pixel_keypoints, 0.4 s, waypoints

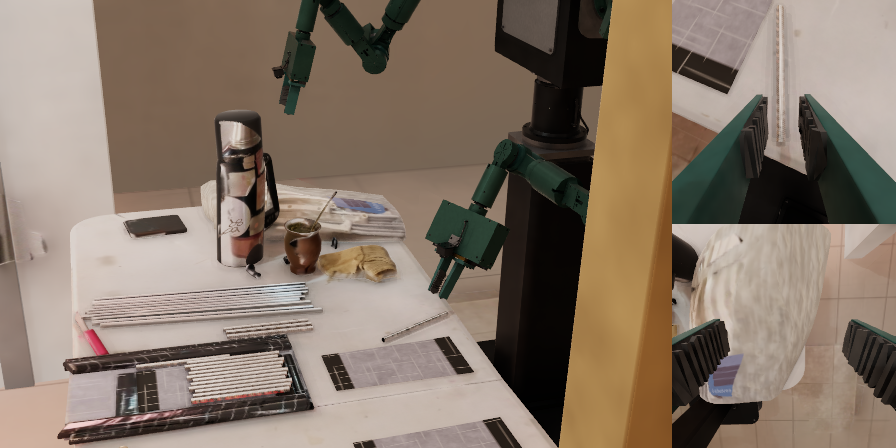R -119 -295 2253, -23 92 33, -20 -37 91, 80. L 205 128 1808, -43 90 3, -61 -32 73, 21. Camera 915, 0 -91 -41

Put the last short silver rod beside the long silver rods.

R462250501455329501449314501 L623545505591621504604631506
